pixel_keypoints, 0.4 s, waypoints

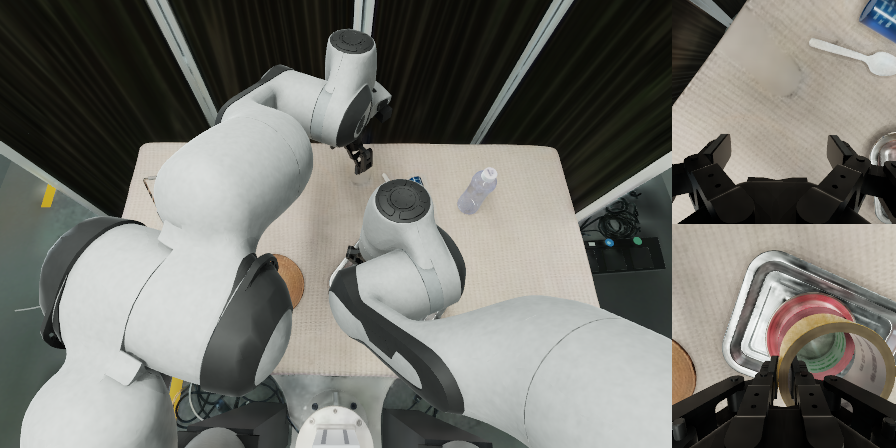R 82 95 755, -1 38 92, 97 23 -9, 10. L 25 -158 859, 0 38 92, 63 72 -30, 85. Camera 865, 0 -38 -92

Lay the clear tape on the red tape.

R546541500534566499544569501 L512356498526428497496381500
